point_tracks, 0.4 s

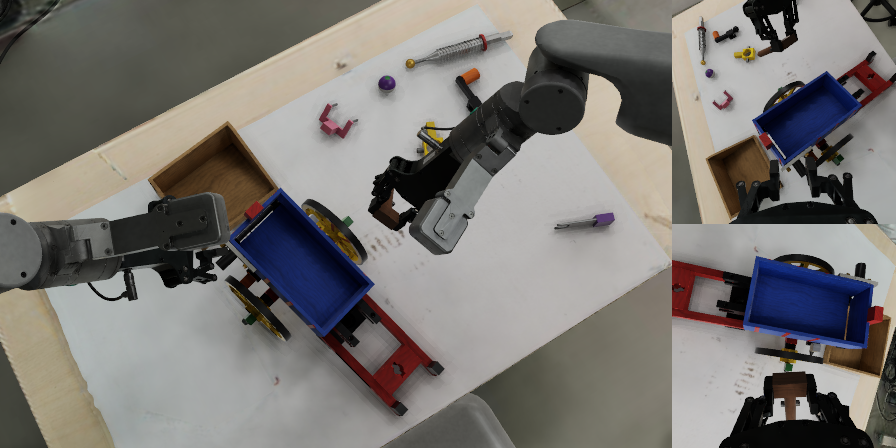R 66 -16 893, -55 46 70, -79 -56 -25, 30. L -134 15 799, 57 -6 82, 22 97 -9, 25. Camera 1038, 0 -31 -95
0: (458.6, 157.6, 0.809)
1: (407.5, 221.8, 0.900)
2: (375.2, 198.1, 0.887)
10: (117.6, 247.6, 0.701)
11: (213.8, 259.0, 0.797)
12: (204.9, 217.5, 0.801)

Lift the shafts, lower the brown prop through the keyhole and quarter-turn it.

0: (429.2, 155.6, 0.794)
1: (370.3, 224.4, 0.872)
2: (347.3, 203.4, 0.866)
10: (130.2, 235.7, 0.684)
11: (218.1, 254.8, 0.786)
12: (215.7, 211.0, 0.787)
